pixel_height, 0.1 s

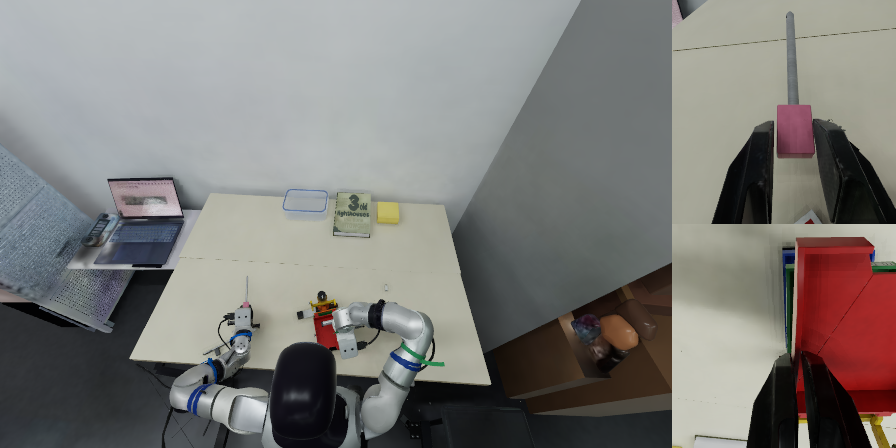R 0 889 282, -4 98 19, -98 0 -22, 2. L -344 964 380, -20 30 93, 97 22 14, 19. Camera 1021, -2 79 62, 100 2 0

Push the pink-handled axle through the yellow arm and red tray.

R342328131500500500498 L249309076511513517481
